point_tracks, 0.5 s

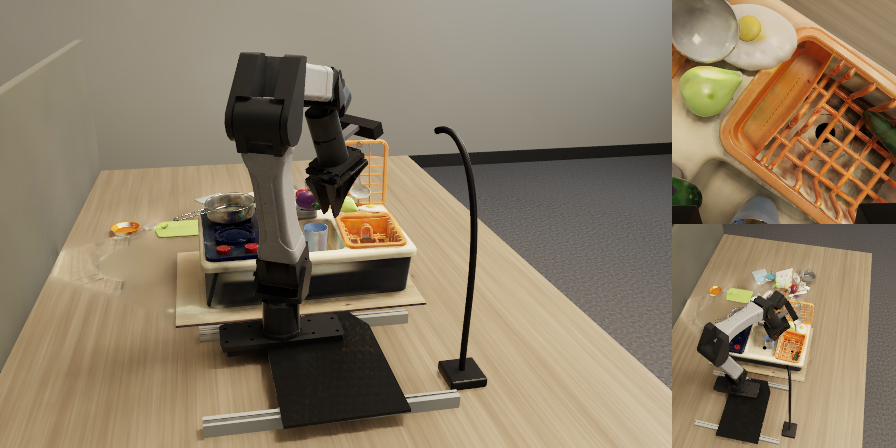R -12 -27 1223, 23 76 60, 73 27 -63, 25. Camera 597, 1 -92 -38
0: (314.0, 157.8, 1.151)
1: (321.2, 206.7, 1.237)
2: (338.4, 212.9, 1.209)

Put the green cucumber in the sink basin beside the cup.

0: (362.5, 155.5, 1.102)
1: (359.5, 212.1, 1.177)
2: (383.8, 209.0, 1.172)
